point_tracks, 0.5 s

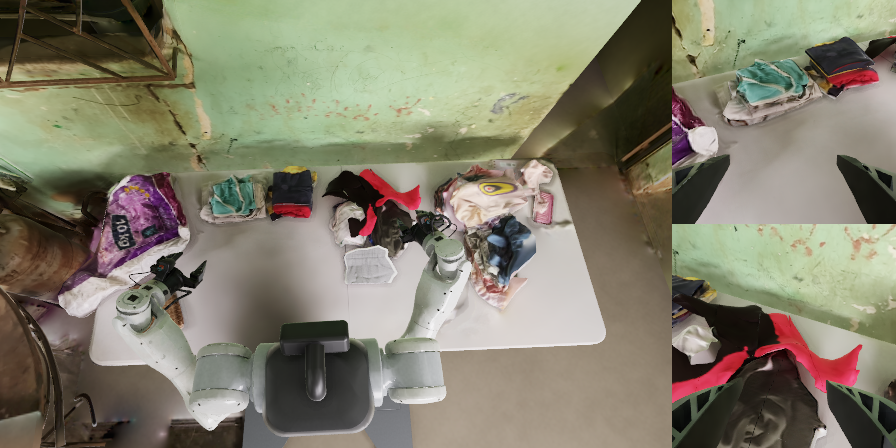R 240 -19 1229, -32 -49 81, 90 -42 10, 61. L -453 114 1174, 28 -46 84, 94 33 -13, 80. Camera 1321, -1 -37 -93
0: (427.9, 237.2, 1.132)
1: (398.1, 223.4, 1.225)
2: (419.9, 213.1, 1.233)
10: (166.5, 283.1, 1.073)
11: (205.9, 265.7, 1.168)
12: (177.8, 254.9, 1.181)

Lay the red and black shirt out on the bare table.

0: (436.6, 232.6, 1.145)
1: (406.0, 223.7, 1.242)
2: (423.6, 206.8, 1.238)
